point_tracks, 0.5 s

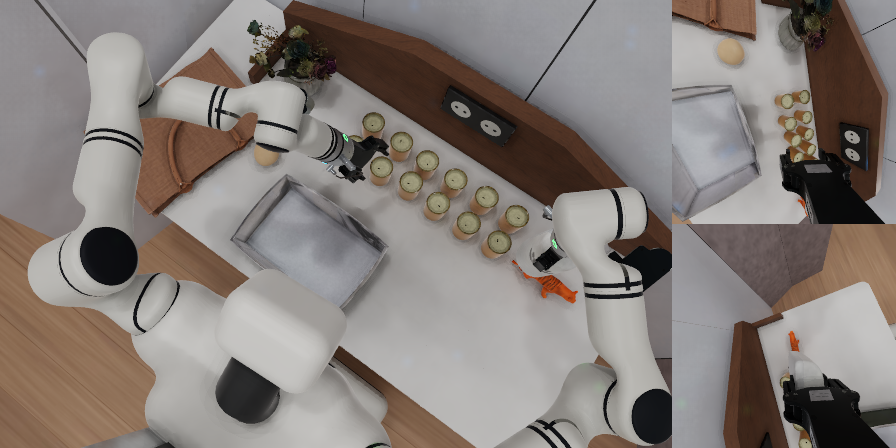R 378 48 873, 22 18 96, -75 65 5, 53. L 68 -117 981, 45 8 89, 67 -69 -28, 61. Camera 1118, -1 -27 -96
0: (570.9, 241.4, 0.758)
1: (572.0, 237.8, 0.871)
2: (539.2, 265.3, 0.875)
10: (343.8, 150.5, 0.875)
11: (385.5, 148.1, 0.970)
12: (356.7, 178.2, 0.993)

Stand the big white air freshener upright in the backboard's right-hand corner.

0: (613.2, 246.3, 0.757)
1: (606.9, 242.7, 0.869)
2: (580.5, 265.1, 0.874)
10: (343.8, 150.4, 0.875)
11: (385.7, 147.9, 0.970)
12: (356.5, 178.3, 0.993)
